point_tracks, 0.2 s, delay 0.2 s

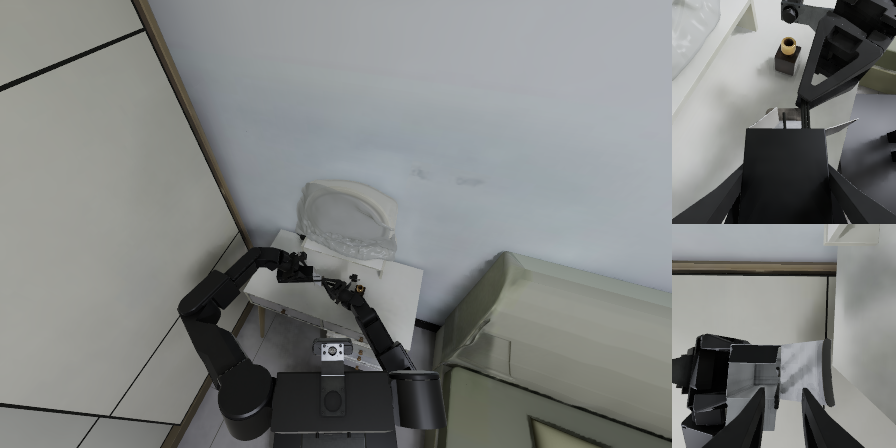R -47 246 1141, -79 -46 40, 2 64 77, 25. L -128 204 1126, 71 44 55, 2 77 -64, 50. Camera 1206, -1 -63 -78
0: (347.9, 298.1, 1.093)
1: (324.7, 279.4, 1.124)
2: (325.2, 284.5, 1.159)
10: (281.9, 262.4, 1.060)
11: (305.0, 280.3, 1.103)
12: (305.8, 265.6, 1.148)

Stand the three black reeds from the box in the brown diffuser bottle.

0: (345.3, 297.4, 1.092)
1: (322.2, 279.3, 1.126)
2: (322.6, 283.3, 1.153)
10: (281.9, 262.4, 1.060)
11: (305.1, 279.9, 1.104)
12: (305.9, 265.9, 1.147)
